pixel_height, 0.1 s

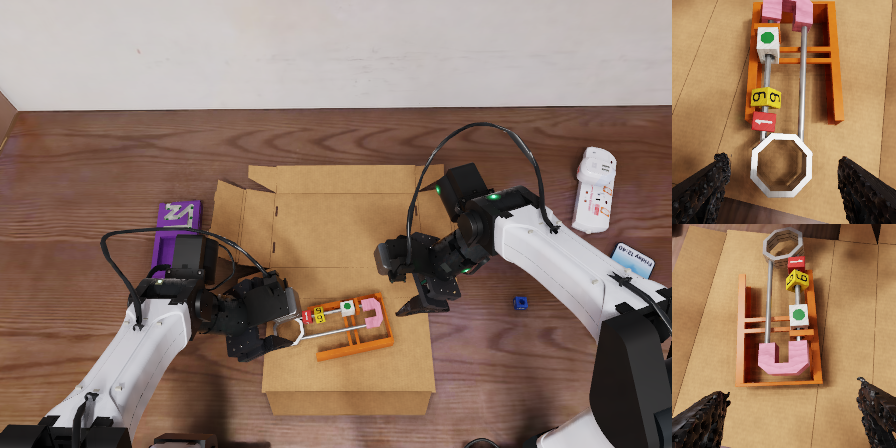R 90 696 276, -62 77 -13, -20 1 98, 73. L -96 732 232, 63 76 14, 21 1 -98, 63. Camera 818, -1 87 50, 100 1 0

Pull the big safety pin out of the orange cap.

R396289122500500500499 L283327066512502497511
